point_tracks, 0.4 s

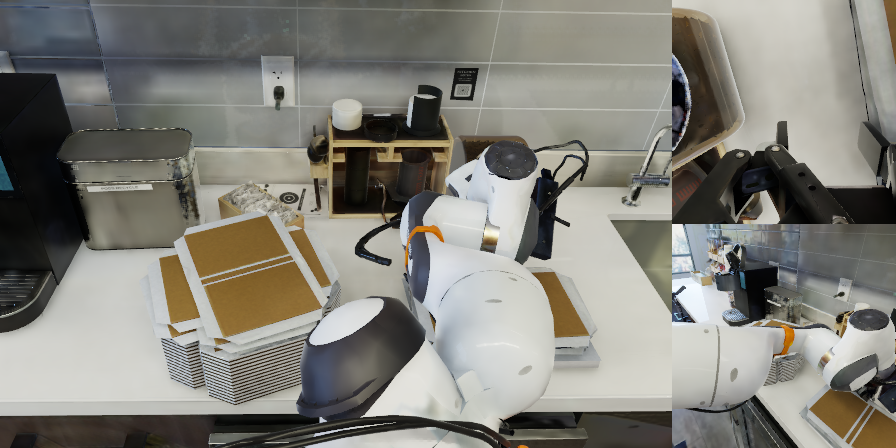R 271 45 1078, 12 38 92, -23 91 -35, 55. Camera 777, 2 -79 -62
0: (487.4, 223.5, 0.968)
1: (482.3, 229.5, 1.091)
2: (476.4, 266.3, 1.065)

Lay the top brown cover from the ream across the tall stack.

0: (489.3, 234.3, 0.944)
1: (483.5, 239.5, 1.067)
2: (477.4, 277.2, 1.041)
